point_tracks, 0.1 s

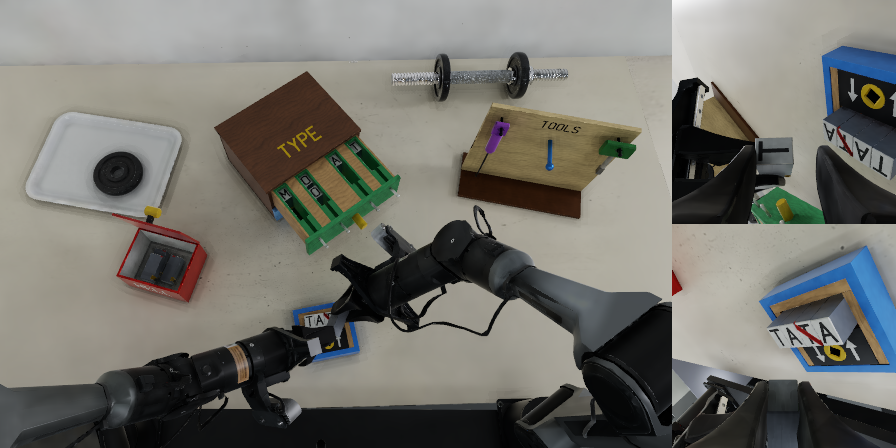R 13 131 764, -67 44 60, 72 59 36, 16. L -26 168 742, 75 -12 65, -62 23 75, 34. Camera 865, 1 -38 -92
0: (403.2, 280.4, 0.692)
1: (336.0, 303.6, 0.758)
2: (352.7, 316.0, 0.771)
10: (248.8, 361.3, 0.663)
11: (308.1, 338.3, 0.762)
12: (329.7, 336.0, 0.721)

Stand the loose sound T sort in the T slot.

0: (403.1, 280.4, 0.692)
1: (339.2, 306.3, 0.759)
2: (348.8, 313.5, 0.767)
10: (256.5, 358.6, 0.665)
11: (315.1, 335.3, 0.764)
12: (337.1, 332.9, 0.721)
